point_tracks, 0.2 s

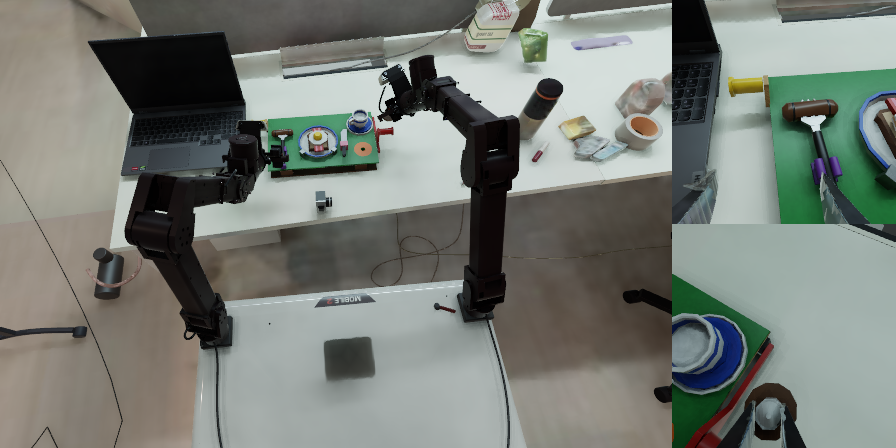R 158 -327 1056, -36 -11 93, 83 -49 26, 16. L -205 -210 1012, 5 -54 84, 100 3 -4, 65. Camera 886, -2 -46 -89
0: (414.4, 101.9, 0.945)
1: (386.2, 112.8, 1.052)
2: (396.0, 107.6, 1.061)
10: (251.0, 165.7, 0.912)
11: (276.9, 148.1, 1.011)
12: (246.3, 147.6, 1.014)

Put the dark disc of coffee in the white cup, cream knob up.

0: (410.2, 99.0, 0.935)
1: (384.8, 108.1, 1.044)
2: (390.5, 105.3, 1.049)
10: (240.6, 168.9, 0.902)
11: (263.4, 148.1, 1.001)
12: (232.0, 150.9, 1.001)
